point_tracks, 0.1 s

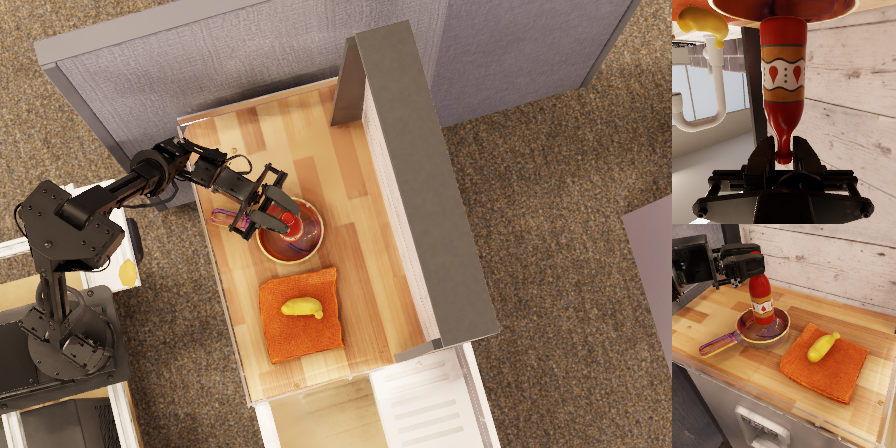R -62 -8 1370, 87 49 -7, 50 -86 14, 16. Camera 1488, 0 -15 -99
0: (203.6, 170.2, 1.379)
1: (279.1, 229.8, 1.367)
2: (293.5, 205.4, 1.372)

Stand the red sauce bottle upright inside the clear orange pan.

0: (204.5, 171.9, 1.389)
1: (282.7, 225.8, 1.380)
2: (290.7, 212.1, 1.382)
